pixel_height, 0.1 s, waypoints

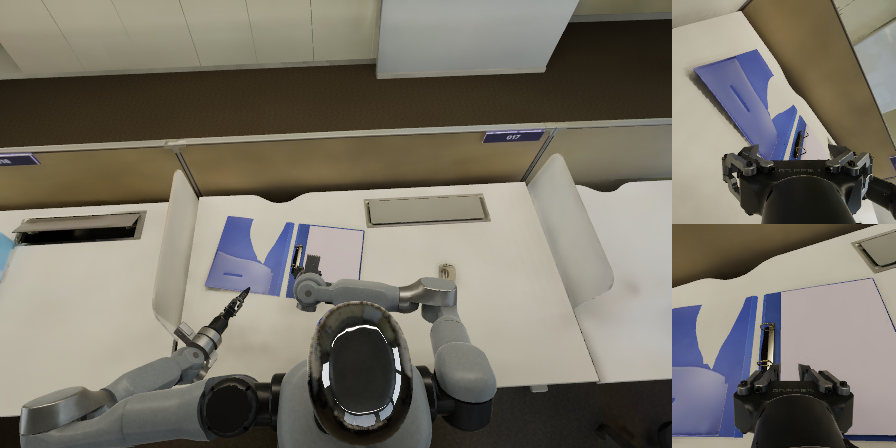R -108 1282 599, -9 80 59, 97 20 -12, 27. L -312 1231 484, 34 39 86, 56 -82 15, 101. Camera 1344, 0 85 52, 100 0 0

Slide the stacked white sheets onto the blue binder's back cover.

R318273092500500500537 L243294113500500500501
